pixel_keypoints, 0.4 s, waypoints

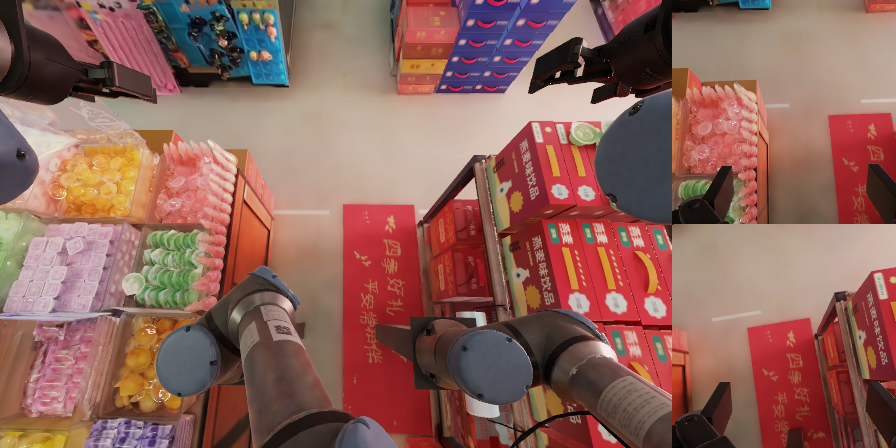R 336 -196 420, 2 -10 99, 99 17 -1, 88. L -312 -189 417, 3 -19 98, 100 3 -3, 88. Camera 1017, -2 -32 -95

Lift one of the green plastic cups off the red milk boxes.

R820187699716233644757304650
